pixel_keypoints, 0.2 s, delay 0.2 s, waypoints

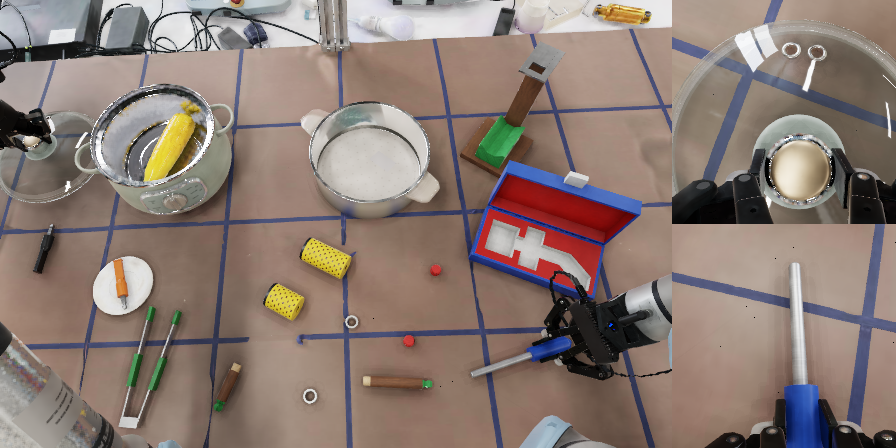R 358 216 741, -44 50 75, -29 -87 41, 24. L -648 -176 930, -5 18 98, 92 -36 12, 47. Camera 800, -5 -41 -91

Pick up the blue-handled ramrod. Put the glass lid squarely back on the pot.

R771656496710698503705681490 L162344500208375498196381503
